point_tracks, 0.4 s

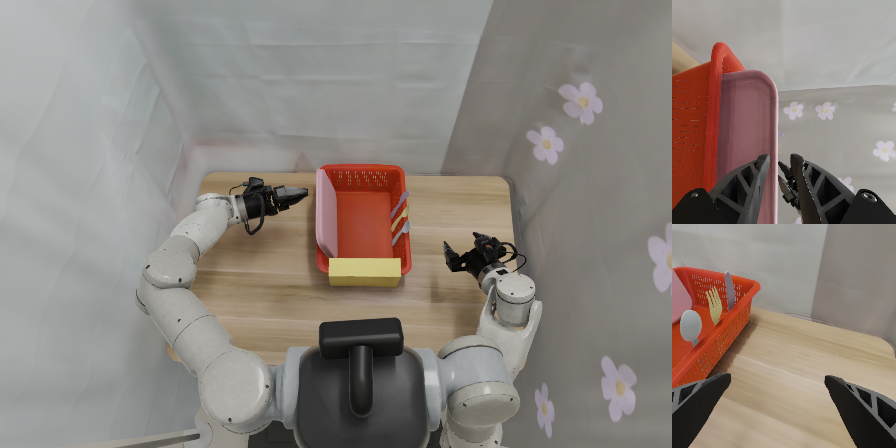R 330 47 1143, -24 -50 83, 95 -29 10, 82. L -90 -81 1183, 96 -26 12, 1 -39 -92, 19. Camera 1228, -1 -39 -92
0: (484.2, 268.4, 1.043)
1: (442.5, 247.5, 1.137)
2: (478.1, 236.3, 1.148)
10: (260.3, 205.5, 1.168)
11: (302.7, 191.3, 1.165)
12: (303.5, 197.7, 1.201)

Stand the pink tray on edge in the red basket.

10: (253.6, 207.5, 1.146)
11: (296.8, 192.9, 1.141)
12: (297.9, 199.6, 1.178)
